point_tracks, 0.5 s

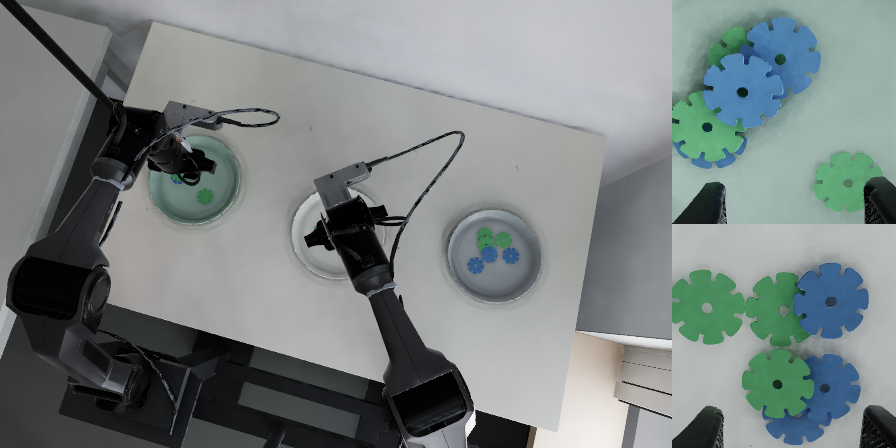R 16 13 919, -2 11 99, 93 -37 6, 44. L -281 -102 944, 1 17 98, 97 24 -5, 43. Camera 986, -1 -16 -99
0: (347.5, 224.0, 0.800)
1: (328.6, 237.5, 0.917)
2: (361.0, 224.4, 0.921)
10: (163.9, 149.3, 0.826)
11: (202.2, 173.7, 0.942)
12: (169.9, 165.8, 0.945)

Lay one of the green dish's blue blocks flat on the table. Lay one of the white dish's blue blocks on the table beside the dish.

0: (350.2, 214.3, 0.812)
1: (328.7, 224.4, 0.930)
2: (362.5, 219.4, 0.933)
10: (165.0, 147.1, 0.834)
11: (198.3, 174.4, 0.951)
12: (171.0, 156.7, 0.954)
